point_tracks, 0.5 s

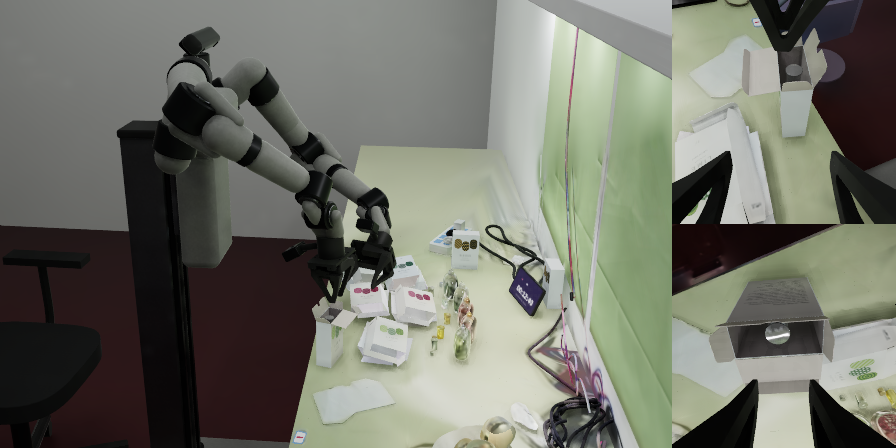R -2 149 1634, 8 95 31, 43 -32 84, 32. L 54 129 1742, -40 72 -58, -89 -15 42, 64. Camera 857, 0 -94 -34
0: (330.3, 241.4, 1.597)
1: (329.8, 299.4, 1.613)
2: (340.5, 289.8, 1.656)
10: (379.2, 242.4, 1.811)
11: (343.2, 277.7, 1.760)
12: (377.0, 284.6, 1.724)

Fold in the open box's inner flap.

0: (328.2, 241.5, 1.597)
1: (327.2, 299.5, 1.613)
2: (338.1, 290.2, 1.656)
10: (379.3, 242.3, 1.811)
11: (343.2, 277.6, 1.760)
12: (377.1, 284.5, 1.724)
